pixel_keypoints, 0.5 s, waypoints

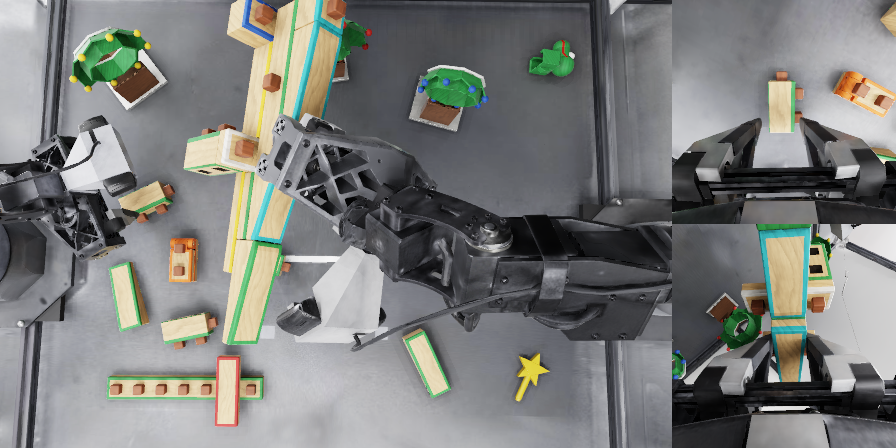R -34 -76 420, -55 -48 69, -71 -16 -68, 31. L -294 -34 656, 23 -3 97, 44 89 -8, 42. Camera 712, 1 -9 -100

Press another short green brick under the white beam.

R544462500471379475454370526 L239462542311491535295439534
